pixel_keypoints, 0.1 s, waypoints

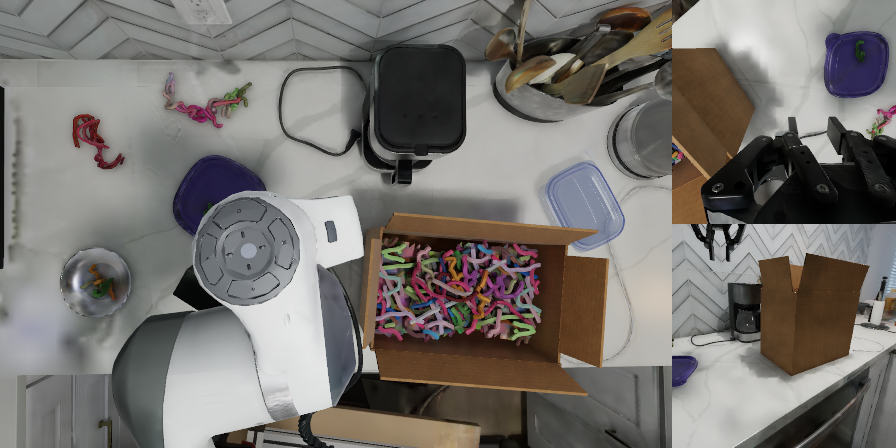R -68 22 646, -2 3 100, -83 -55 0, 35. Camera 967, 3 -3 -100

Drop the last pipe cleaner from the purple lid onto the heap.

R414516540445534533410500532
